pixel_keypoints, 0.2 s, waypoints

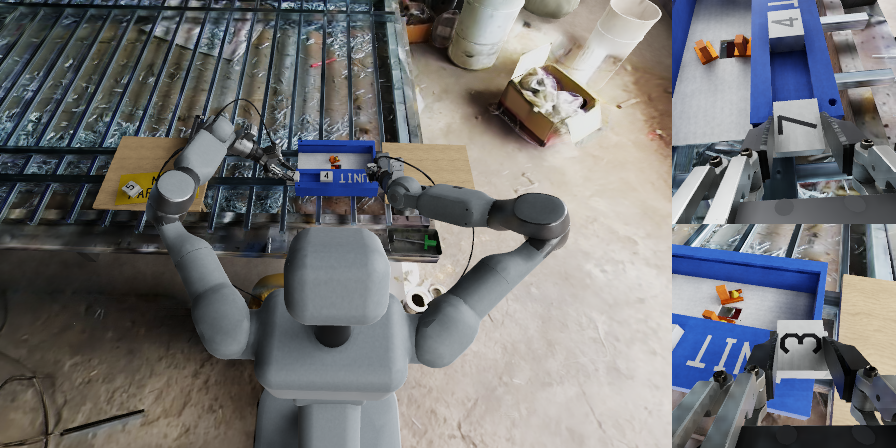R 134 -196 1300, -17 -35 92, 98 -16 12, 38. L -158 -176 1331, 69 38 62, -1 86 -51, 38. Camera 1206, 3 -51 -86

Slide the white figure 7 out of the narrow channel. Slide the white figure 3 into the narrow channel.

R560429504544418503549416500 L421398489449426497449419483
